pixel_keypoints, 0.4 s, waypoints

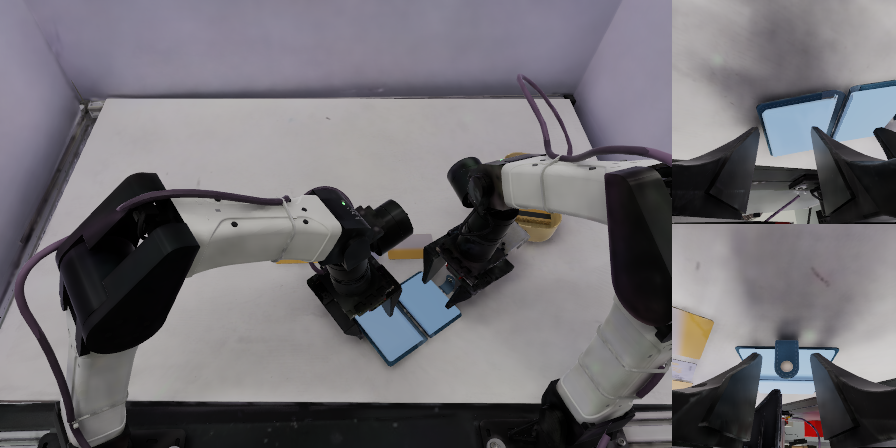R 179 108 776, -10 62 77, 58 67 -47, 50. L 56 151 735, 14 52 84, 80 -56 21, 56. Camera 705, 0 -59 -80

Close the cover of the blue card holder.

R626537506592580502619621503 L531597507556620507517664505
